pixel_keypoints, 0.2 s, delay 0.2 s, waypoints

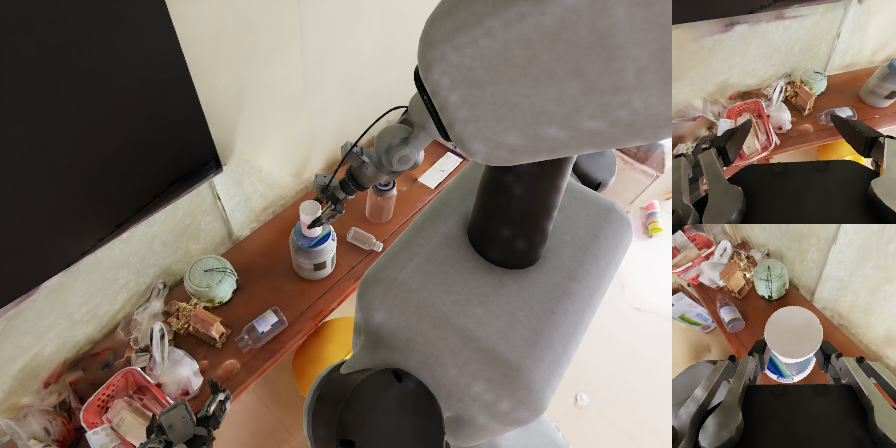R -66 -15 974, -64 49 59, -8 -81 58, 54. L -278 314 694, -46 -19 87, 82 -46 33, 100. Camera 995, 0 -58 -81

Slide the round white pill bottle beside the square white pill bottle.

R507437501477483514477468489
